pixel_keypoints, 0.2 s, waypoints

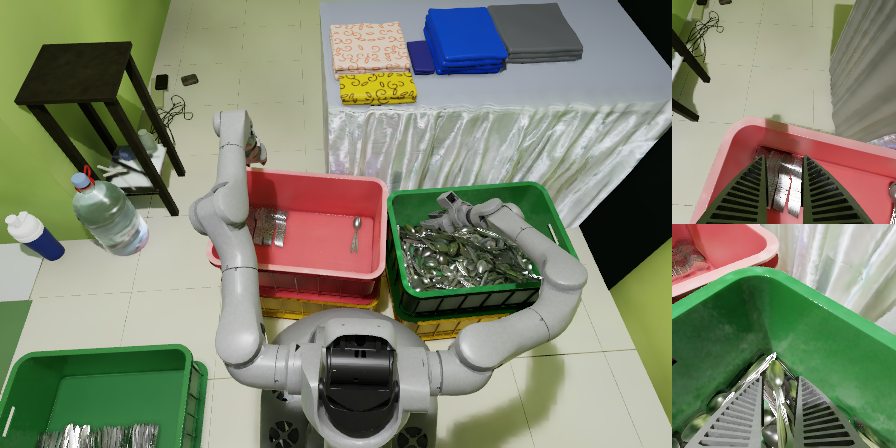R 339 -15 1525, -39 4 92, 71 -62 33, 37. L -280 -214 1439, -6 10 99, 99 -11 7, 39. Camera 1481, 1 -54 -84

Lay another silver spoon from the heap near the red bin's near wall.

R619509516593523513603505516 L415395500427407500413410500
